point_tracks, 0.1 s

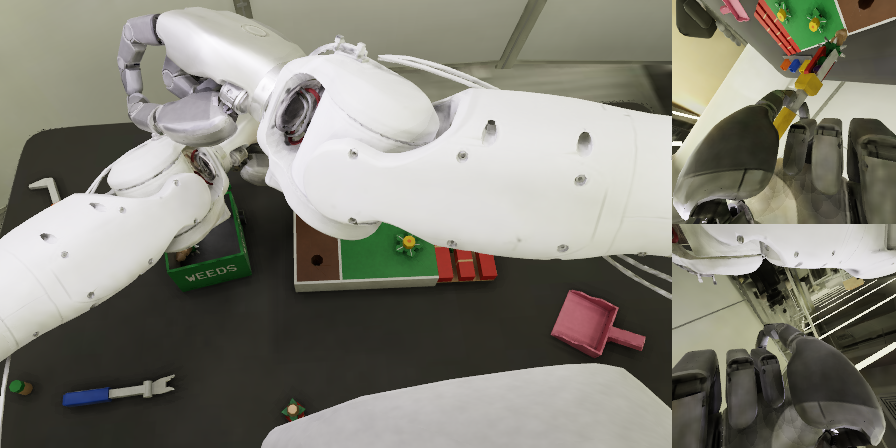R -175 -109 425, -84 19 51, 7 97 -23, 0, tips -41 -88 189, -40 -90 189, -28 -73 100, -8 -77 94, 10 -85 84. L -34 -93 679, 69 21 69, -14 -90 41, 11, tips -44 84 190, -45 102 189, -28 77 99, -7 79 94, 11 86 83. Camera 766, 0 -45 -89
0: (232.0, 40.8, 0.363)
1: (127.5, 83.5, 0.427)
2: (126.9, 105.2, 0.422)
3: (-0.041, -0.088, 0.189)
4: (-0.040, -0.090, 0.189)
5: (-0.028, -0.073, 0.100)
6: (-0.008, -0.077, 0.094)
7: (0.010, -0.085, 0.084)
10: (237.1, 123.7, 0.596)
11: (309.5, 145.3, 0.686)
12: (312.3, 164.5, 0.673)
13: (-0.044, 0.084, 0.190)
14: (-0.045, 0.102, 0.189)
15: (-0.028, 0.077, 0.099)
16: (-0.007, 0.079, 0.094)
17: (0.011, 0.086, 0.083)

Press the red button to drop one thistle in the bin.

0: (232.0, 40.8, 0.363)
1: (127.5, 83.7, 0.427)
2: (126.9, 105.3, 0.422)
10: (235.7, 118.3, 0.587)
11: (309.7, 144.3, 0.675)
12: (311.5, 157.0, 0.666)
13: (-0.044, 0.083, 0.190)
